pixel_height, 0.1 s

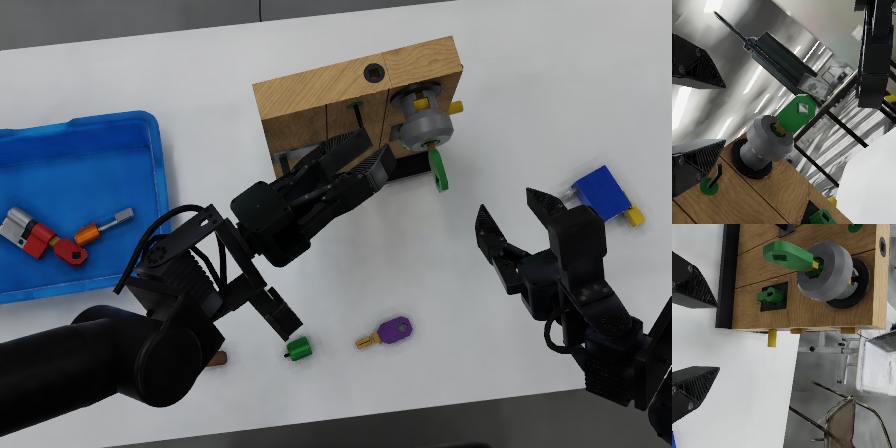R 205 966 234, -25 63 73, 94 -2 34, 53. L 39 855 272, 80 1 60, -45 67 59, 47. Camera 1178, 0 98 22, 100 0 0

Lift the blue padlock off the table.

R525201201496499496504 L372175299494499495502
